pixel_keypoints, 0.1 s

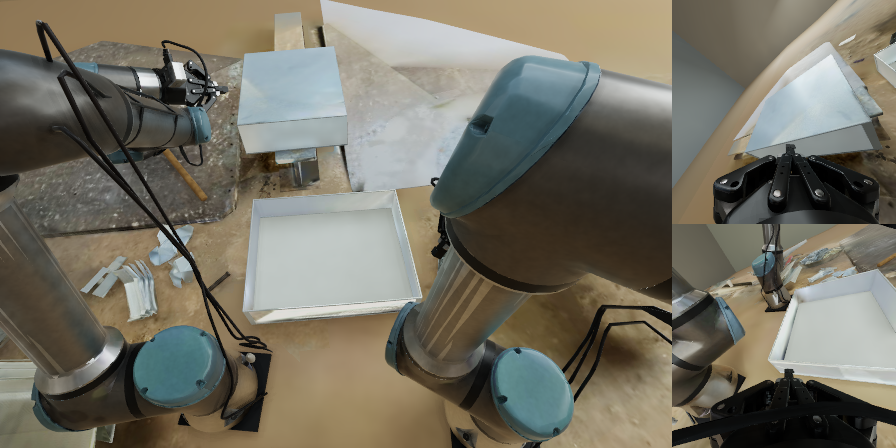R 218 60 732, -55 78 30, -29 -51 81, 0. L -290 -341 880, 63 -24 74, 23 97 12, 0. Camera 766, -3 -58 -81

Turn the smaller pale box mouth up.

R634446546600512565595501569 L342297500388309501386293500
